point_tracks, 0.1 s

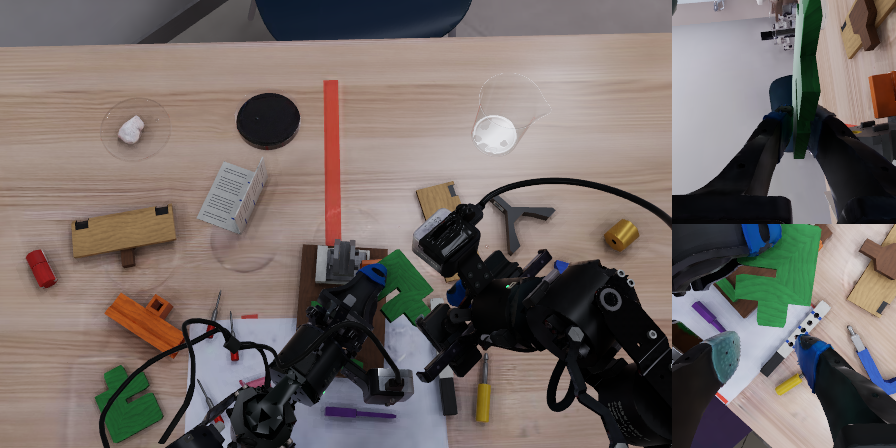R 100 85 671, -38 11 92, 71 -60 37, 35. L 45 51 726, 58 -68 45, -16 44 88, 6. Camera 814, 0 -33 -94
0: (514.5, 312.3, 0.561)
1: (419.6, 330.0, 0.661)
2: (457.1, 293.5, 0.681)
10: (311.1, 360.5, 0.672)
11: (376.0, 277.0, 0.737)
12: (381.3, 267.8, 0.714)

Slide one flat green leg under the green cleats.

0: (521.2, 337.6, 0.561)
1: (420.2, 344.2, 0.659)
2: (454.5, 301.0, 0.678)
10: (311.2, 360.5, 0.672)
11: (376.5, 276.0, 0.735)
12: (380.7, 268.8, 0.717)
